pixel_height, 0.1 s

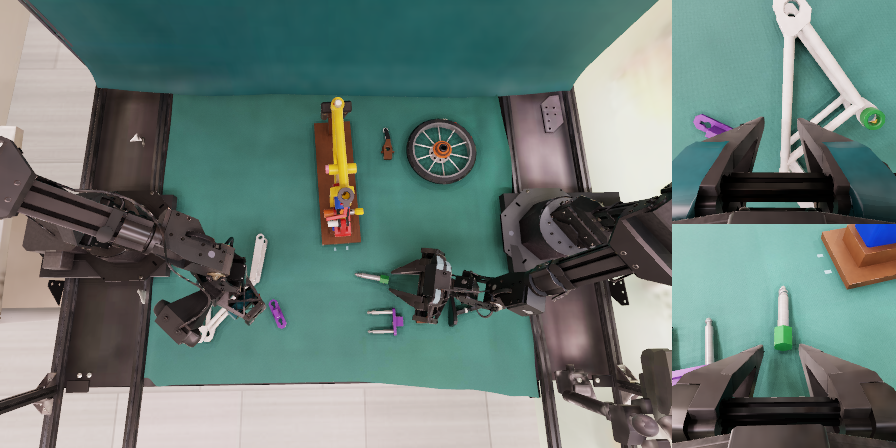R 145 770 45, -79 60 14, 18 -1 98, 31. L -199 723 4, -16 95 -27, -77 5 63, 29. Camera 793, 2 97 22, 100 -2 0

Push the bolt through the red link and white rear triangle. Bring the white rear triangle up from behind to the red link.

R390281019500501501501 L230302060500502501499
